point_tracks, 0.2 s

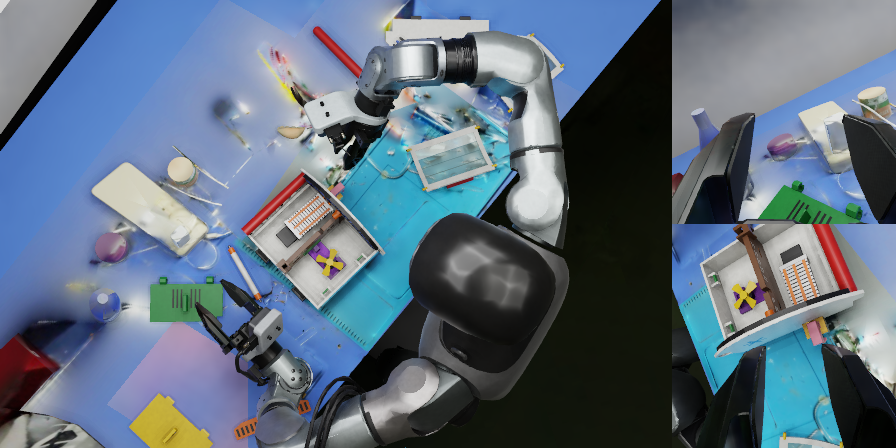R 12 -103 1059, -35 62 71, -35 -78 51, 29. L -186 111 1070, -67 -74 -1, 61 -57 55, 49. Camera 1206, 0 -18 -98
0: (374.5, 96.8, 0.974)
1: (349.7, 168.1, 1.047)
2: (338.0, 144.1, 1.072)
10: (267.0, 354.3, 1.071)
11: (229.6, 282.6, 1.089)
12: (197.6, 310.7, 1.051)

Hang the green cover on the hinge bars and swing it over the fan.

0: (371.4, 96.4, 0.970)
1: (345.6, 167.8, 1.042)
2: (333.3, 143.5, 1.066)
10: (272.9, 345.9, 1.077)
11: (225.6, 281.1, 1.095)
12: (196.8, 315.2, 1.063)
